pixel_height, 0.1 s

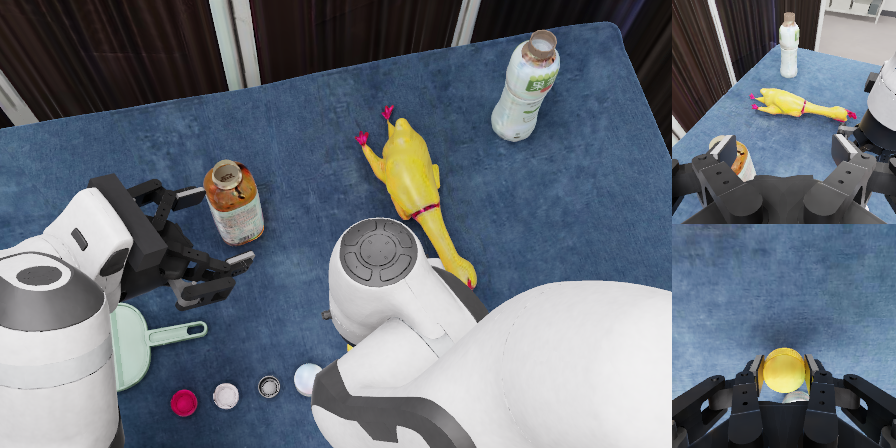R 38 975 237, 0 100 -1, 24 -1 -97, 36. L -122 779 316, 66 56 50, 61 0 -79, 85. Camera 1038, 0 93 38, 100 0 0

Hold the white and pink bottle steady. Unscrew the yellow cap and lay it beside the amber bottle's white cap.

R356363043501505500464 L221227258500499500499
